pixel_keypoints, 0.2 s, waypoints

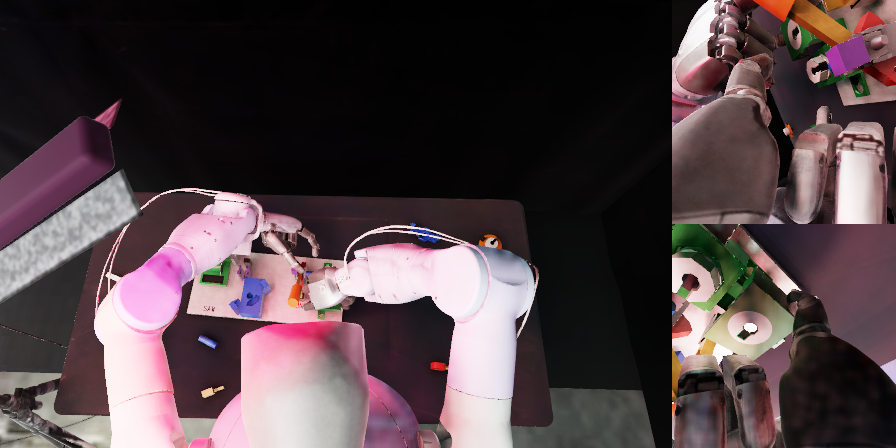R -18 189 1161, 2 23 97, 100 9 -4, 65, tips -60 -51 201, -58 -131 203, -28 -74 101, -8 -76 93, 11 -84 84. L -77 92 1147, 45 86 24, 35 -42 84, 66, tips -56 58 198, -55 136 198, -28 79 96, -7 80 91, 12 87 82. Camera 1201, 0 -41 -91

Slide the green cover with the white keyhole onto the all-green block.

R491608502485613501502614502t500500500i500500500r500500500 L445493500477543503460571497t500501500i500500500
